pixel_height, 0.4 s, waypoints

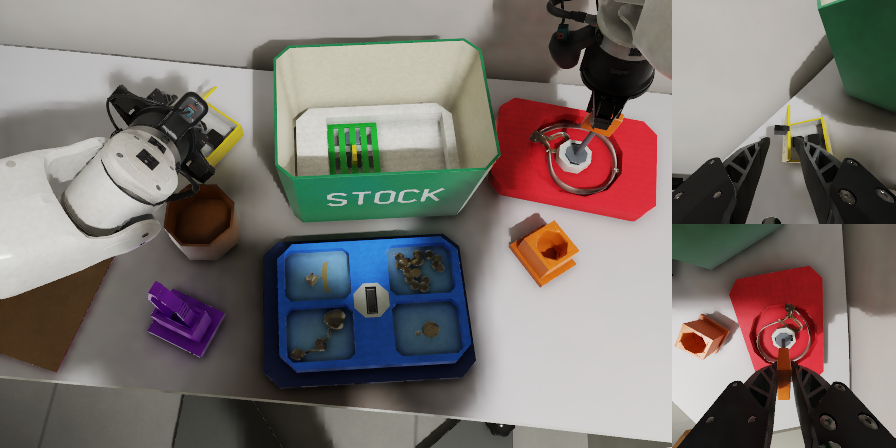R 351 670 436, 15 99 -6, 38 0 92, 13. L -207 679 455, 5 62 78, 69 55 -48, 32. Camera 787, 0 92 40, 100 0 0

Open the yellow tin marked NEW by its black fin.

R603121117500500500487 L184115106506501507502
